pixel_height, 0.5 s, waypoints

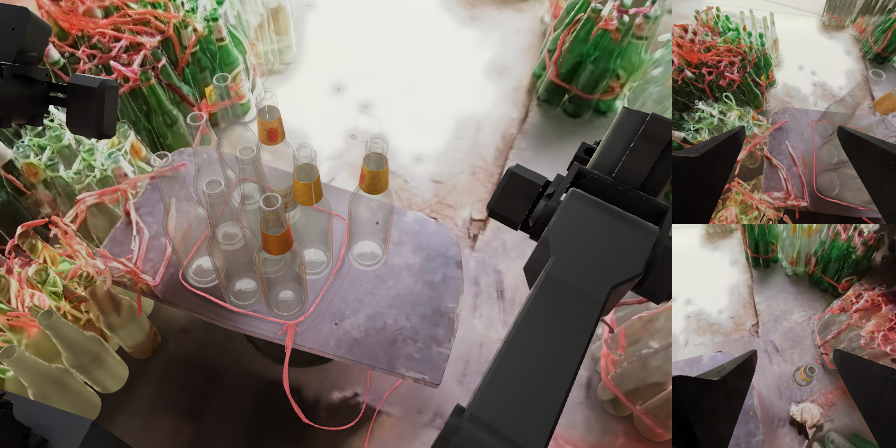R 275 475 330, 41 72 56, 81 0 -59, 70. L -305 414 477, 21 65 73, 96 -1 -27, 86. Camera 696, 0 82 58, 100 0 0

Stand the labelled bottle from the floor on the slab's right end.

R577306072500513500499 L079097282500500500501
